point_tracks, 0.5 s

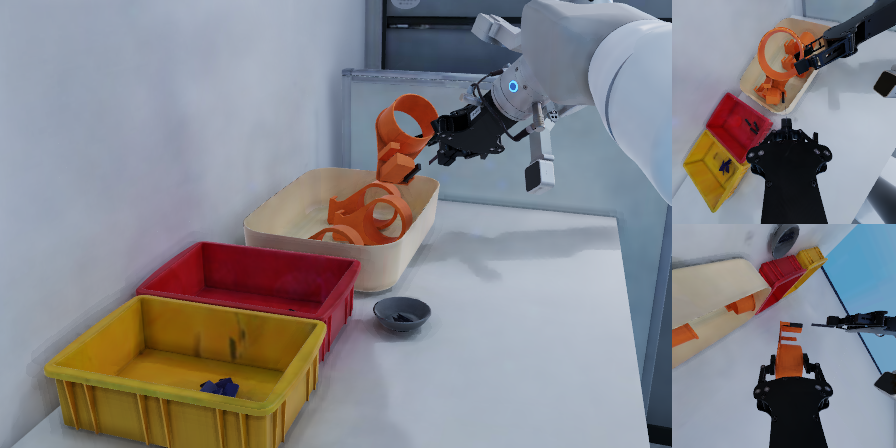R 140 -131 1030, -85 34 -39, 32 -26 -91, 50. L 140 -87 917, -41 39 82, 91 17 37, 1. Camera 453, 0 -94 -35
0: (498.7, 108.8, 1.077)
1: (423.8, 141.0, 1.061)
2: (445.5, 122.7, 0.998)
10: (503.2, 106.0, 0.818)
11: (453.3, 157.3, 0.921)
12: (439.4, 153.9, 0.913)

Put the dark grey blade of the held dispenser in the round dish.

0: (498.7, 108.7, 1.077)
1: (429.9, 135.9, 1.043)
2: (438.9, 128.3, 1.016)
10: (494.7, 140.1, 0.818)
11: (446.5, 187.9, 0.921)
12: (432.9, 185.1, 0.914)
